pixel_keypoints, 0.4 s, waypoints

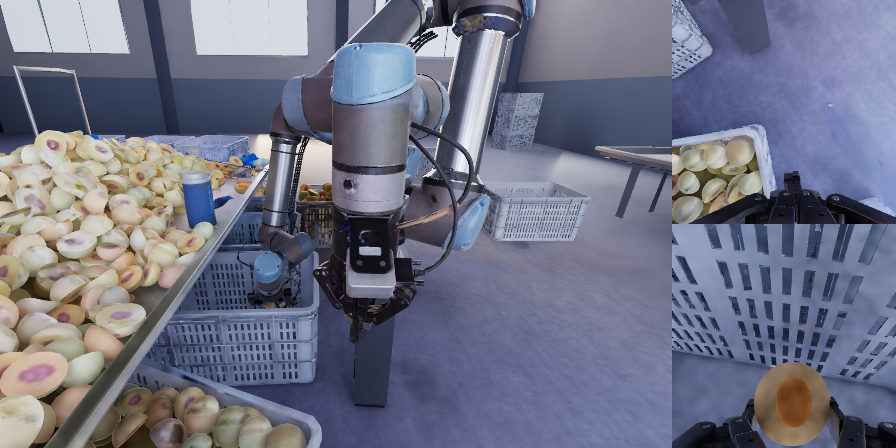R -229 282 1141, -14 55 82, 97 -8 22, 60. L 29 138 416, -2 93 37, 86 21 -47, 0. Camera 804, 1 -93 -38

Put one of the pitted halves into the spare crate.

R414634499398657483418646501 L528534500
